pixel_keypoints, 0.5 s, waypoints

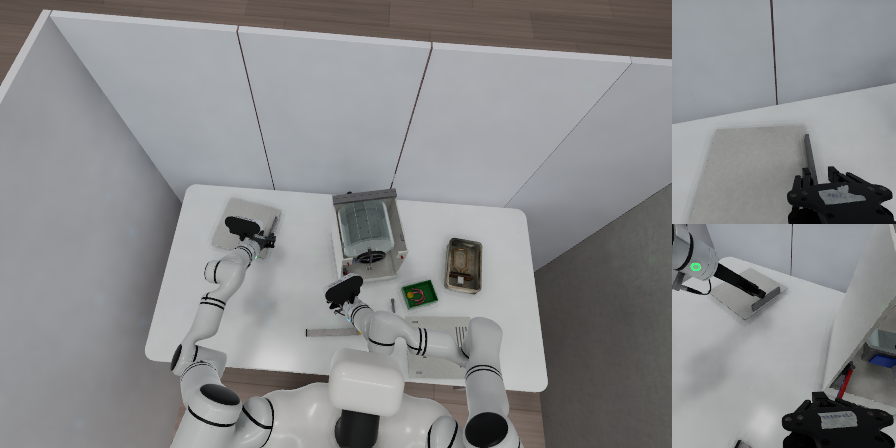R 2 197 1174, -29 -13 95, 88 -43 21, 0. L -222 36 1292, 15 -24 96, 97 25 -8, 27. Camera 1269, 2 -41 -91

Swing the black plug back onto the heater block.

R538617512524596513530594512 L418534500437519500425515500
